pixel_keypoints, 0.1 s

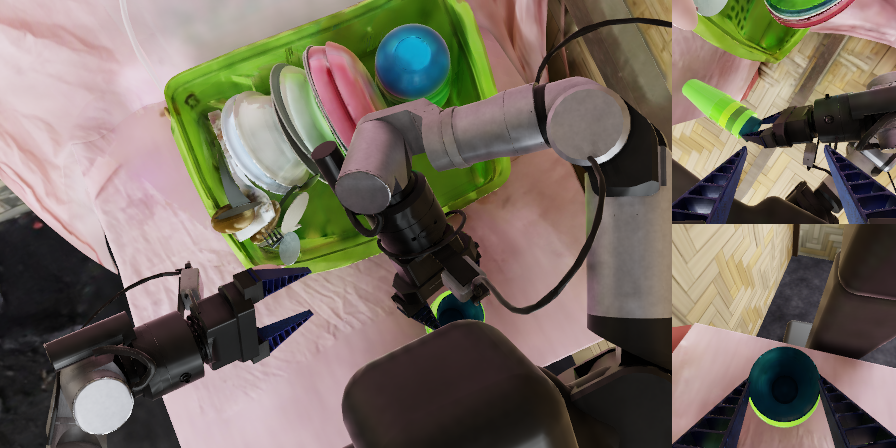R 169 124 1076, 48 72 49, -77 62 -15, 65. L -42 90 1002, 83 -38 41, -1 -74 -67, 78. Camera 1278, 0 -22 -97

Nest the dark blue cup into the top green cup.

R585543502650597504592672500 L386664500467561498469643502
